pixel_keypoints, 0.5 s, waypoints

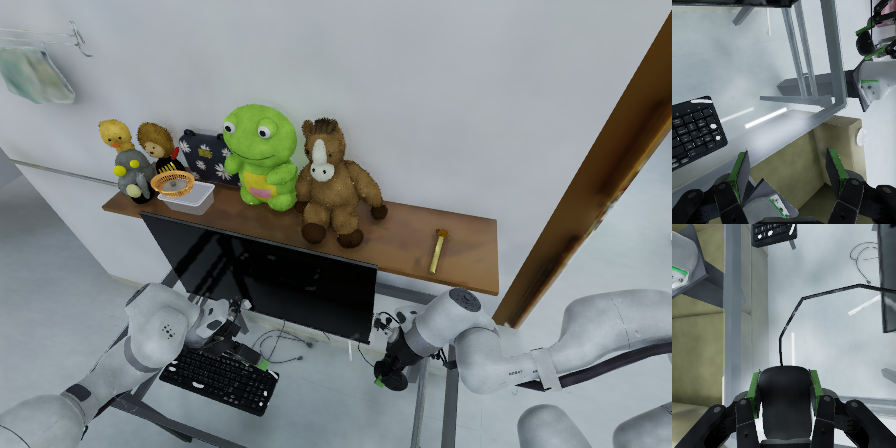R 121 401 910, -47 70 54, 27 -47 84, 52. L -201 360 874, 64 61 47, 67 -13 -74, 80. Camera 1141, -3 -70 -71

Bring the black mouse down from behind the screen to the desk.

R570707534536741533538729498 L410690539453731494444723503
